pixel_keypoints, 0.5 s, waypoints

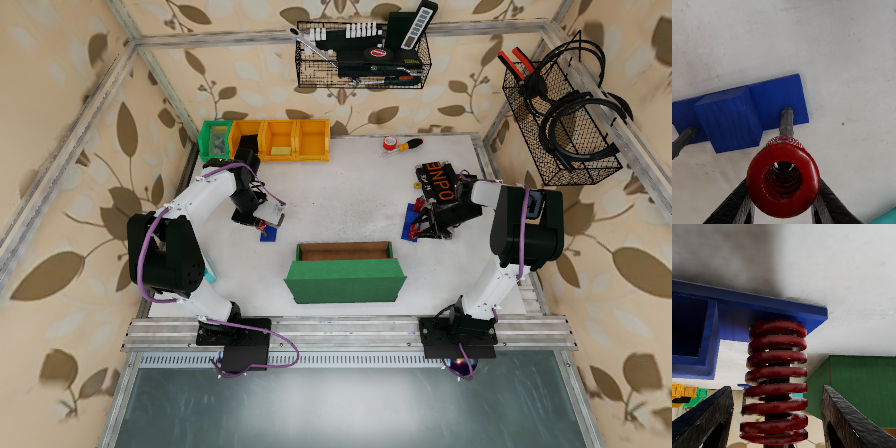R 254 17 884, -68 35 65, 1 89 -46, 44. L -235 -10 844, 3 44 90, -27 87 -42, 28. Camera 840, -4 -48 -87

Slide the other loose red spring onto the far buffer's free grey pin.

R628460401585468412590502412 L410464500422499507424491493
